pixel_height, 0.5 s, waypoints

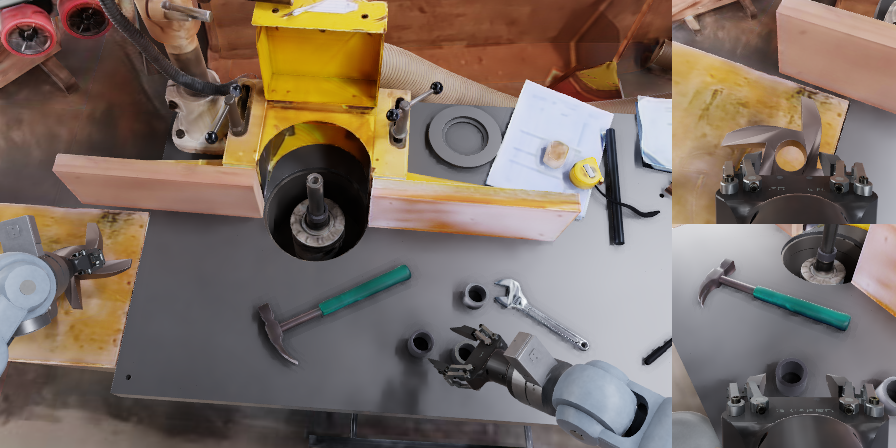R 184 973 211, -49 77 41, 64 0 77, 66. L -458 953 358, -15 88 45, 95 1 30, 64. Camera 1064, 0 91 41, 100 0 0

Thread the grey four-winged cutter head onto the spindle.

R442346091500500500501 L159238158502516500460
